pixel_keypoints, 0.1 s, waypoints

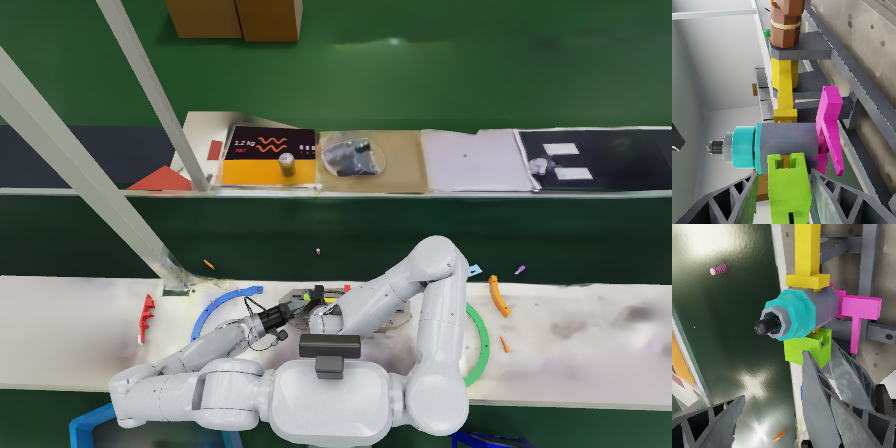R -83 236 1206, -30 -10 95, -12 99 6, 45. L -99 250 1273, 86 -36 36, -14 52 84, 28. Camera 1317, -2 -53 -85

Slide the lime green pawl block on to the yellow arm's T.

R483633500474597500472632500 L435639501469618499469611505
